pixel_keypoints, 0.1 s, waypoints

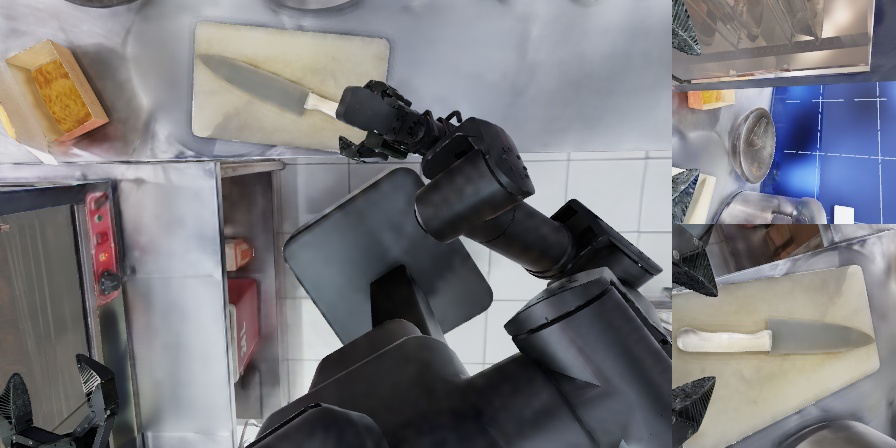R 24 -195 729, -46 -35 81, 38 -91 -18, 74. L -394 171 541, -29 -95 12, 95 -30 -10, 95. Camera 868, -6 17 -98

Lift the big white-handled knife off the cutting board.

R521338598485351581497299588
